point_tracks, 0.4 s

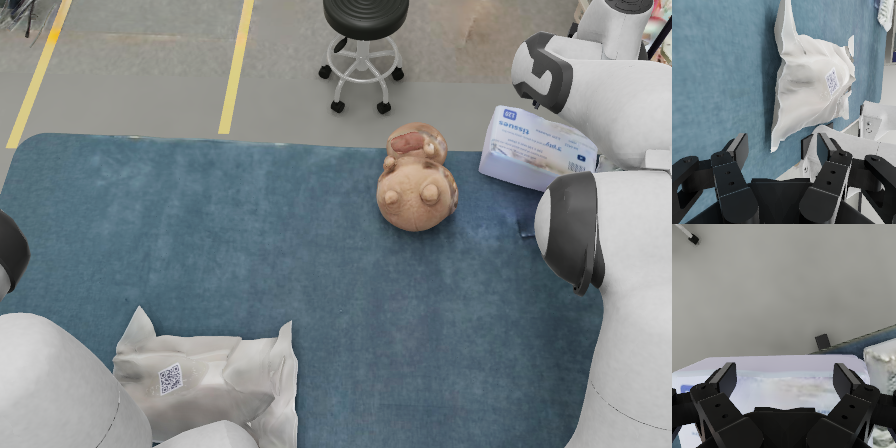R 444 -224 1110, 9 30 95, 93 33 -19, 85. L -469 274 876, 79 26 55, 61 -30 -73, 62. Camera 1009, 0 -44 -90
0: (580.6, 76.9, 0.996)
1: (534.5, 102.8, 1.120)
2: (587.5, 118.1, 1.100)
10: (-55.8, 392.8, 0.809)
11: (40.9, 398.1, 0.846)
12: (29.4, 401.9, 0.906)

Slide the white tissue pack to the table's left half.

0: (573.6, 85.0, 1.050)
1: (528.7, 108.8, 1.172)
2: (579.0, 123.6, 1.156)
10: (-55.9, 392.8, 0.809)
11: (40.8, 398.0, 0.846)
12: (29.3, 402.0, 0.905)
